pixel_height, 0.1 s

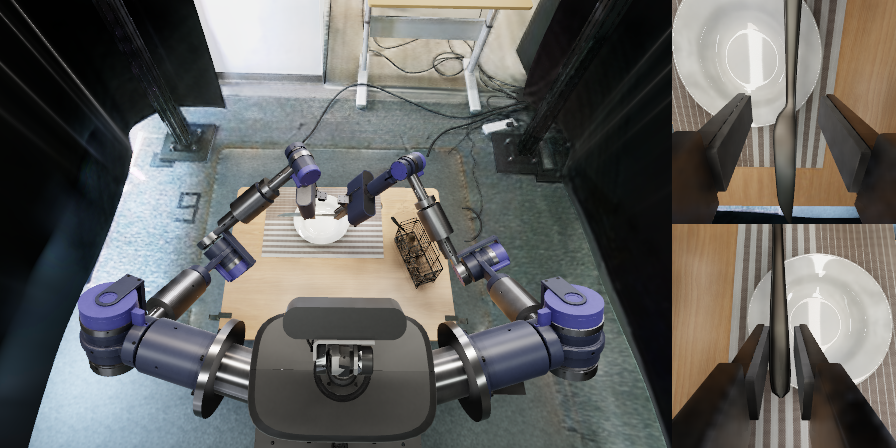R 13 1148 627, -56 83 0, 1 1 100, 14. L -71 1123 629, 9 100 -1, 0 -1 -100, 40. Camera 1315, 1 89 46, 100 -1 0

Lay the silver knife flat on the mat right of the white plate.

R338214167500500500495 L311208206500498500499
